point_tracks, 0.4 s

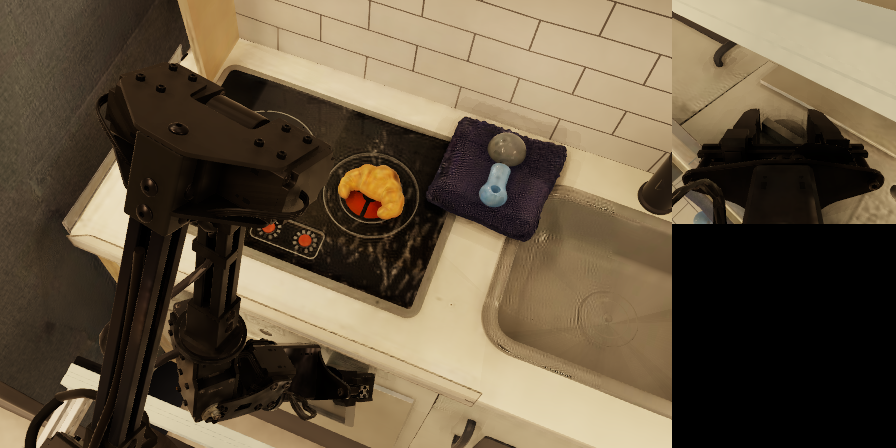R 8 146 630, 67 12 73, -74 3 67, 39. Camera 565, 0 -45 -89
0: (244.7, 389.9, 0.542)
1: (369.5, 386.6, 0.610)
2: (321.2, 378.5, 0.650)

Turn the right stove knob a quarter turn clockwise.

0: (274.9, 399.5, 0.524)
1: (368.0, 391.5, 0.618)
2: (325.9, 375.7, 0.640)
